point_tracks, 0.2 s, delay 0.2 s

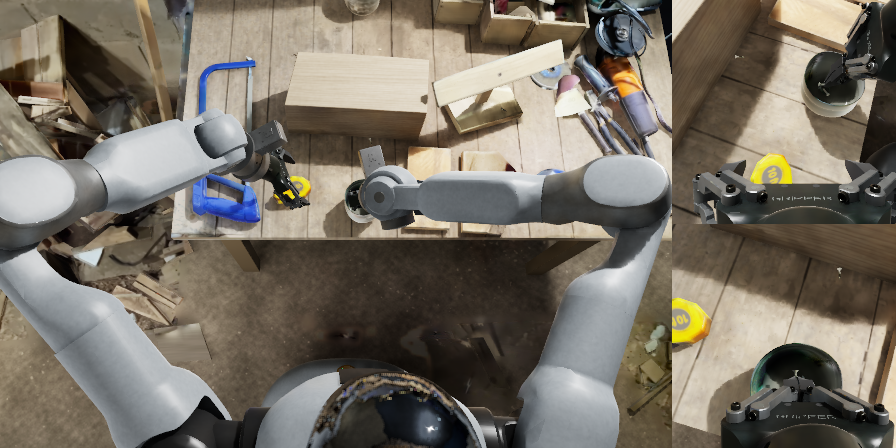R 61 -60 1200, -9 -3 100, 96 -25 8, 1. L -72 -87 1149, 43 16 89, 33 89 -32, 101. Camera 1169, 0 -30 -95
0: (371.8, 196.1, 1.080)
1: (358.7, 198.2, 1.199)
2: (367.9, 195.9, 1.201)
10: (272.2, 169.4, 1.043)
11: (311.3, 208.0, 1.130)
12: (293.8, 159.4, 1.168)

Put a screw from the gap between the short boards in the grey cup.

0: (370.5, 197.7, 1.094)
1: (355.9, 200.4, 1.212)
2: (368.7, 197.2, 1.214)
10: (272.2, 169.5, 1.043)
11: (311.3, 208.3, 1.130)
12: (293.7, 159.3, 1.169)
